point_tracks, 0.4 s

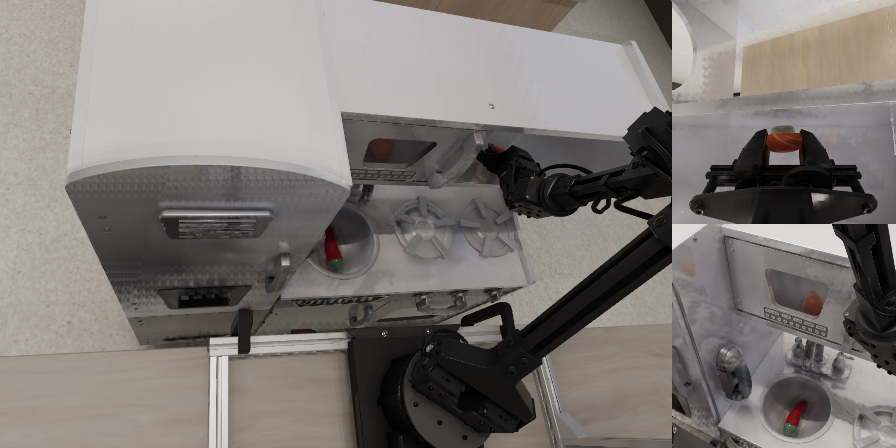R 258 -104 706, 10 -50 86, -92 -38 -12, 27. Camera 729, 30 -41 -86
0: (518.2, 191.0, 0.602)
1: (512.1, 164.0, 0.709)
2: (486.0, 151.9, 0.703)

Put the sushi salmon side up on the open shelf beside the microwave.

0: (514.2, 188.9, 0.612)
1: (501.4, 158.6, 0.716)
2: (490.5, 153.6, 0.714)
